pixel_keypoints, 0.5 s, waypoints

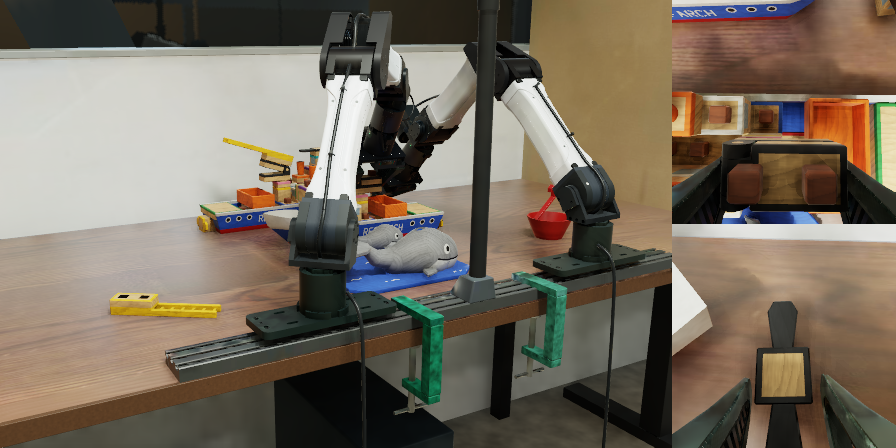R 113 -72 1666, -39 55 74, 83 -13 54, 43. L 61 -84 1425, -22 74 64, 90 -11 43, 63. Camera 379, 0 -97 -24

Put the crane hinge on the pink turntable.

R570409501537457502556453500 L545370498545439496514445499
